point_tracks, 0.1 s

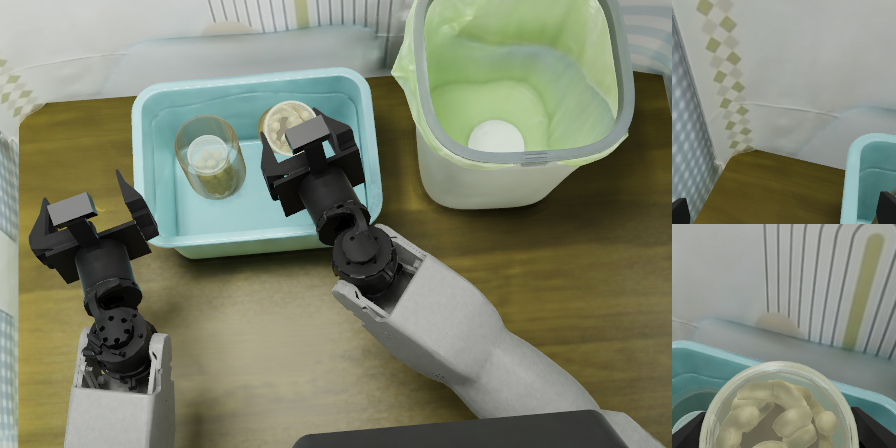R -52 -112 1039, -40 -75 53, 90 -41 11, 65. L -296 -36 1030, -35 -78 51, 93 -35 11, 87. Camera 1273, 0 -27 -96
0: (332.5, 203.7, 0.975)
1: (259.2, 144.2, 1.035)
2: (324.5, 115.2, 1.044)
10: (106.6, 276.5, 0.968)
11: (127.8, 178.0, 1.035)
12: (40.5, 209.5, 1.024)

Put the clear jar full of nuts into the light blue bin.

0: (325.8, 195.4, 1.010)
1: (264.1, 140.8, 1.079)
2: (312.5, 119.5, 1.086)
10: (106.7, 276.5, 0.968)
11: (128.0, 178.0, 1.035)
12: (40.3, 209.7, 1.024)
